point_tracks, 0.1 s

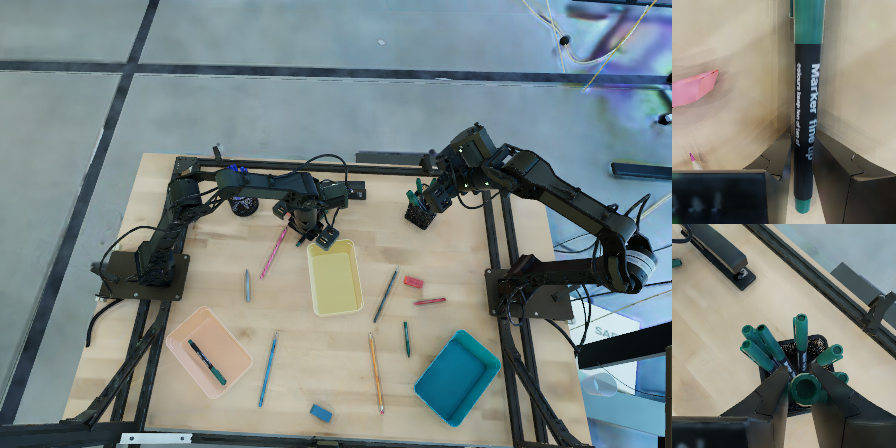R 254 -101 963, -34 -3 94, 76 -60 25, 10. L -85 29 1118, -5 43 90, 80 55 -22, 11. Camera 1039, 1 -42 -91
0: (474.1, 178.6, 0.850)
1: (436.8, 185.9, 0.959)
2: (445.3, 178.8, 0.967)
10: (304.9, 214.9, 1.010)
11: (310.1, 237.3, 1.114)
12: (301.6, 231.2, 1.121)

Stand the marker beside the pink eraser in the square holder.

0: (471.3, 184.5, 0.861)
1: (436.5, 189.1, 0.972)
2: (442.1, 184.3, 0.977)
10: (304.8, 214.2, 1.006)
11: (308.6, 235.6, 1.112)
12: (303.0, 231.6, 1.116)
